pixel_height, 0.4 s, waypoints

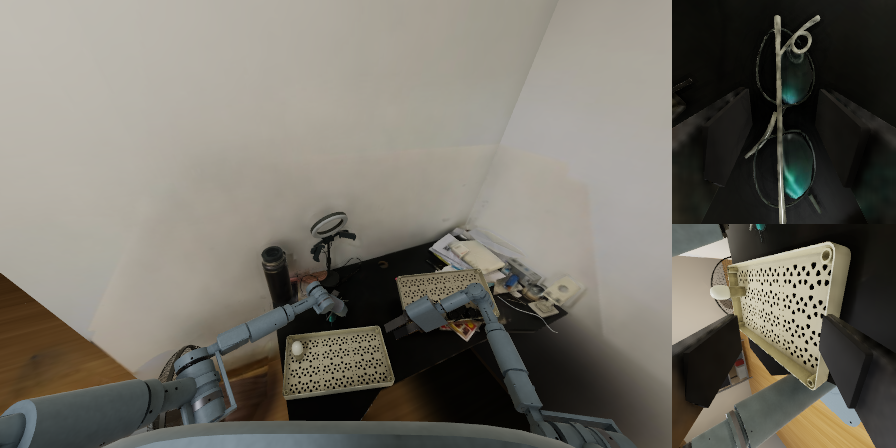R 199 761 418, -79 61 -9, 60 80 7, 60. L -10 858 573, 22 91 36, 84 1 -54, 47. Base. Camera 875, 0 57 82, 100 1 0

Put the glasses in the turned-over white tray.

R393331114500500500499 L335309017500500500486
